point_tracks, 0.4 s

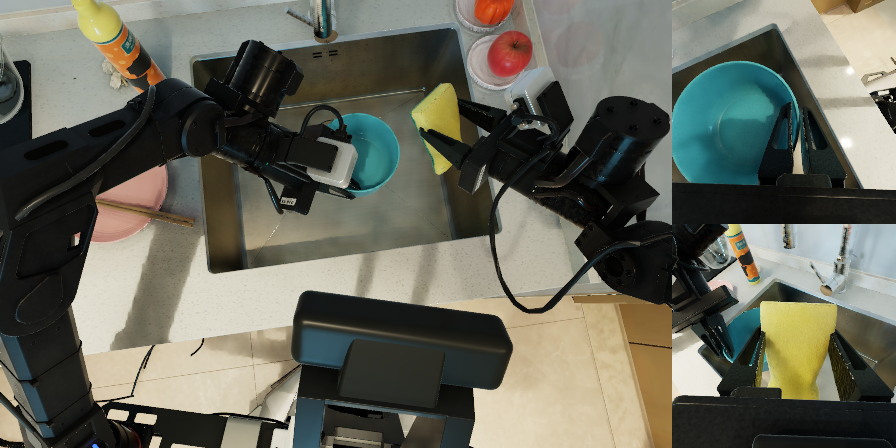R 125 -120 508, -72 -55 42, 69 -64 34, 50. L 15 -45 571, 76 31 57, -31 95 -9, 6. Camera 716, 0 -18 -98
0: (536.7, 173.3, 0.458)
1: (424.4, 139.3, 0.496)
2: (460.7, 105.3, 0.520)
10: (270.3, 153.3, 0.503)
11: (344.7, 198.8, 0.570)
12: (350.7, 180.5, 0.572)

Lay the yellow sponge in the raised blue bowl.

0: (481.3, 162.6, 0.474)
1: (372.8, 141.9, 0.495)
2: (387.1, 112.4, 0.506)
10: (270.3, 153.4, 0.503)
11: (345.4, 196.9, 0.570)
12: (350.0, 182.6, 0.572)
